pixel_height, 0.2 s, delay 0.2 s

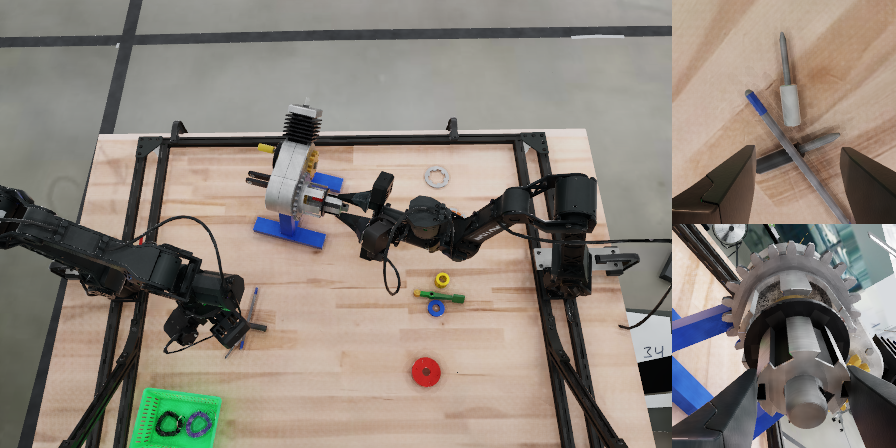R -12 899 408, -92 7 37, 13 -86 49, 40. L -247 982 190, 23 95 -22, -70 32 64, 39. Camera 1053, -2 92 38, 100 3 0

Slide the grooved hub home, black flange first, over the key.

R341206154501501499489 L227322071500500500501
